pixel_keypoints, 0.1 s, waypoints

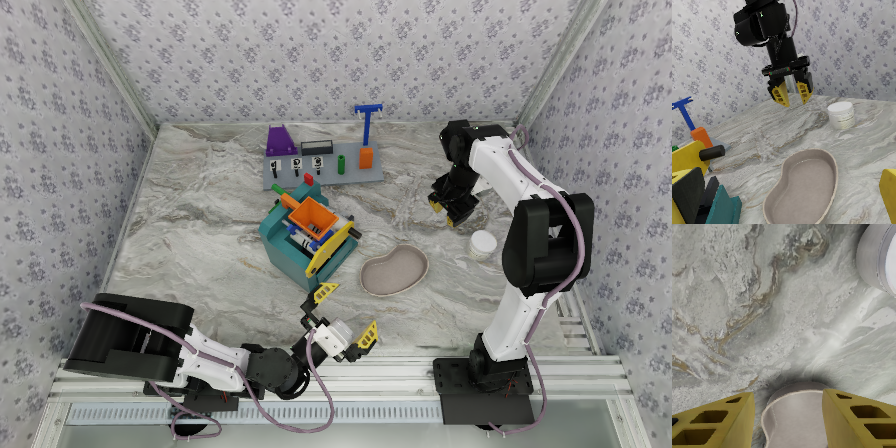R 260 -22 870, 0 53 85, 56 70 -43, 33. L 31 155 684, 69 -64 32, 71 69 -13, 89. Camera 855, -1 -50 -86

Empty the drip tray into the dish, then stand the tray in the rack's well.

R608435502588473499600493502 L470697500538657500495591501
